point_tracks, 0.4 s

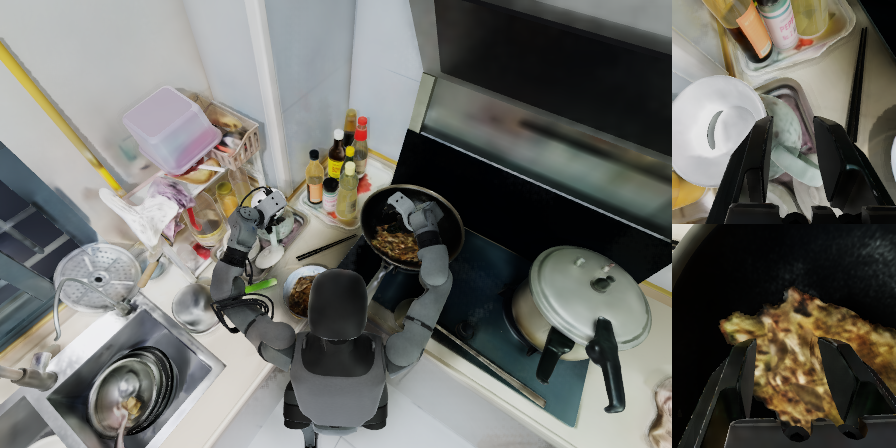R 180 9 1014, -39 20 90, 75 -50 44, 42. L -169 -26 996, 44 -8 89, 58 78 -22, 27. Camera 999, 3 -56 -83
0: (418.1, 218.5, 0.906)
1: (387.3, 231.9, 1.001)
2: (400.7, 221.9, 1.028)
10: (253.9, 218.1, 0.889)
11: (284.6, 221.6, 0.990)
12: (276.1, 209.6, 1.001)

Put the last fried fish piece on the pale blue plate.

0: (429.2, 224.8, 0.935)
1: (398.6, 235.1, 1.033)
2: (412.4, 226.2, 1.057)
10: (253.9, 218.2, 0.889)
11: (284.7, 221.7, 0.990)
12: (276.0, 209.4, 1.001)
